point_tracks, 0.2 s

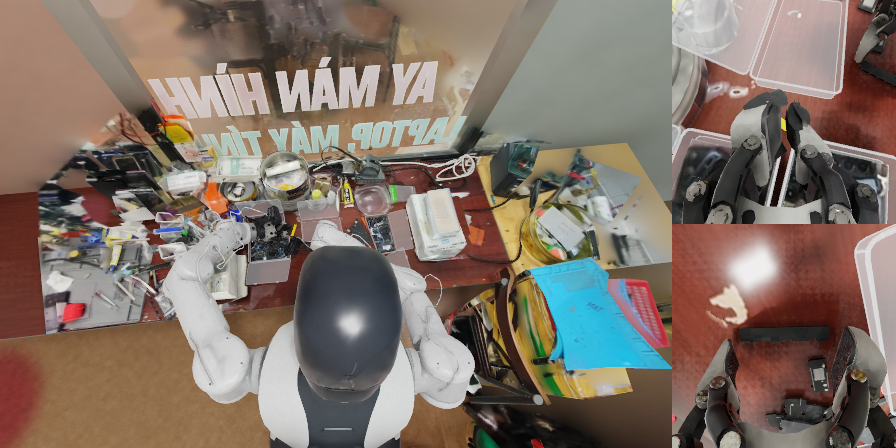R -78 134 1283, -17 37 91, 24 -89 40, 84. L -194 23 1279, 83 -7 55, 33 86 -39, 0. Camera 1237, 1 -41 -91
0: (321.0, 247.9, 1.173)
1: (313.9, 268.3, 1.262)
2: (320.5, 245.0, 1.304)
10: (261.0, 232.2, 1.213)
11: (289.7, 231.7, 1.275)
12: (288.4, 227.5, 1.283)

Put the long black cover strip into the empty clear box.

0: (320.9, 248.7, 1.179)
1: (313.8, 269.0, 1.268)
2: (320.3, 245.7, 1.309)
10: (261.0, 232.2, 1.213)
11: (289.7, 231.8, 1.275)
12: (288.3, 227.6, 1.283)
